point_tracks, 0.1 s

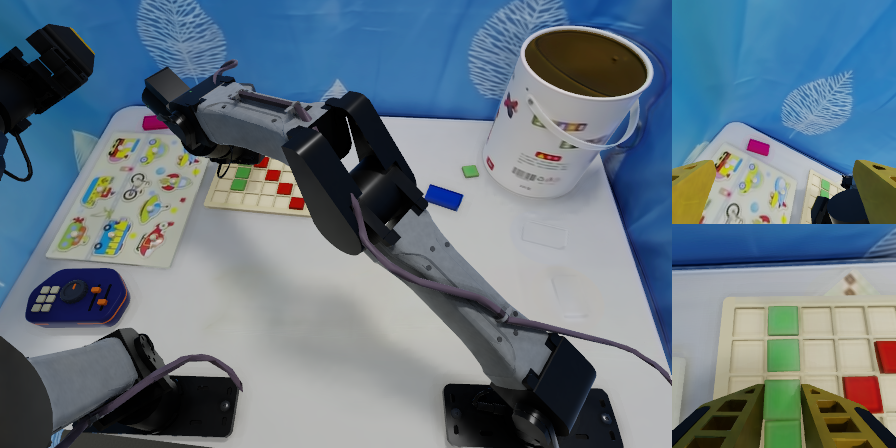R -162 -144 738, 13 -12 98, 99 9 -12, 23. L -366 -198 507, -4 -64 77, 88 -39 -28, 94. Camera 555, -4 -55 -84
0: (220.5, 140.3, 0.620)
1: (236.6, 145.1, 0.740)
2: (258.9, 146.6, 0.735)
10: (-13.6, 107.0, 0.415)
11: (77.8, 44.6, 0.491)
12: (16.4, 89.1, 0.523)

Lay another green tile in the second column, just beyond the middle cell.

0: (220.3, 138.5, 0.618)
1: (238.0, 143.2, 0.739)
2: (257.4, 144.7, 0.734)
10: (-13.5, 107.2, 0.415)
11: (77.9, 44.6, 0.491)
12: (16.3, 89.2, 0.523)
